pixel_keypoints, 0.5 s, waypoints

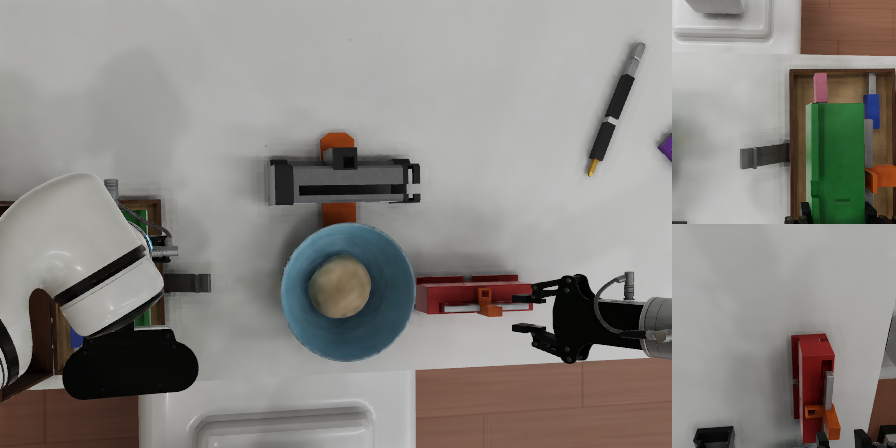R 207 97 807, -68 0 74, 1 100 1, 25. L -211 24 744, -22 -1 98, -97 3 -22, 44. Camera 854, 22 1 -98

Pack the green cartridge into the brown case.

R798651500690599500691668500 L285544547282538547302537533
